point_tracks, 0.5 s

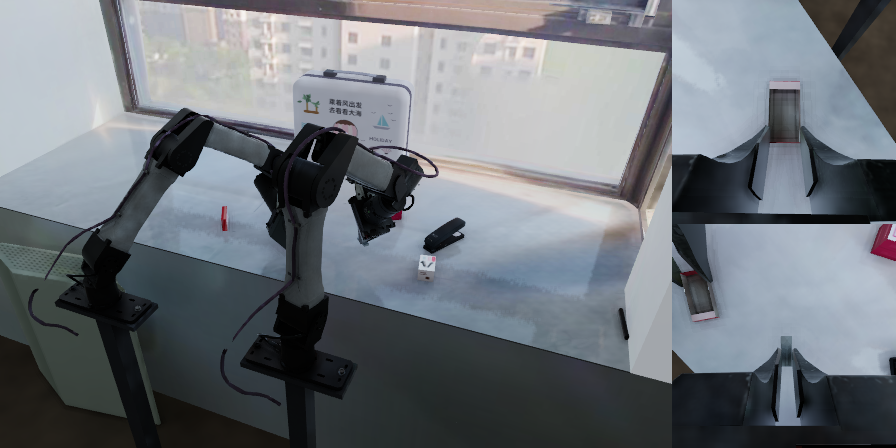R 65 30 1274, -33 25 91, 89 -25 39, 12. L -92 58 1326, 52 81 -29, -79 31 -53, 33. Camera 794, 0 -84 -55
0: (384.9, 223.9, 1.165)
1: (358.0, 238.4, 1.268)
2: (369.8, 234.9, 1.280)
10: (274.4, 208.5, 1.362)
11: (289.2, 251.3, 1.313)
12: (306.9, 244.1, 1.340)

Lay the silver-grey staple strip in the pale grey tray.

0: (385.0, 223.6, 1.165)
1: (358.7, 237.9, 1.268)
2: (369.5, 234.7, 1.280)
10: (274.4, 208.5, 1.361)
11: (279.7, 255.2, 1.298)
12: (315.9, 240.4, 1.355)
